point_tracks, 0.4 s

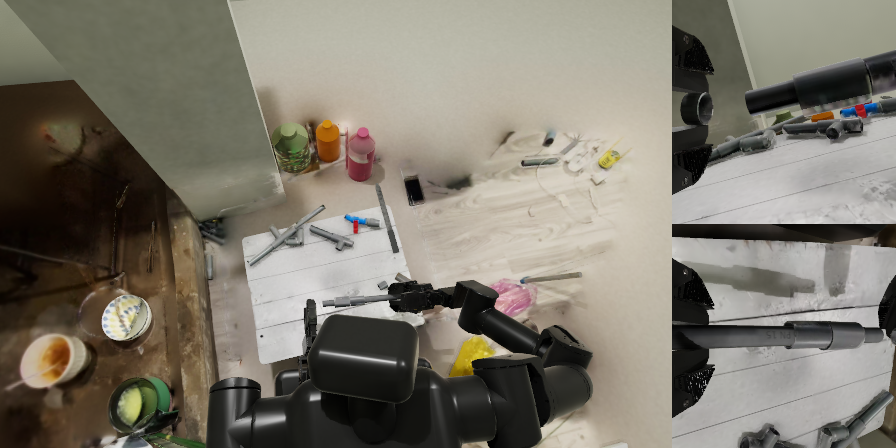R 188 246 1370, -58 15 80, -10 -99 12, 20. L -90 271 1361, -12 -82 55, -21 57 80, 27. Camera 1509, -1 -37 -93
0: (418.5, 296.9, 1.274)
1: (392.6, 303.3, 1.367)
2: (391.2, 291.2, 1.372)
10: (312.2, 340.4, 1.295)
11: (307.9, 308.0, 1.380)
12: (310.1, 302.2, 1.342)

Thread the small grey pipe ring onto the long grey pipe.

0: (418.5, 296.9, 1.274)
1: (392.3, 300.3, 1.369)
2: (391.6, 294.3, 1.371)
10: (320.5, 341.4, 1.303)
11: (315.9, 306.4, 1.370)
12: (317.0, 304.3, 1.354)
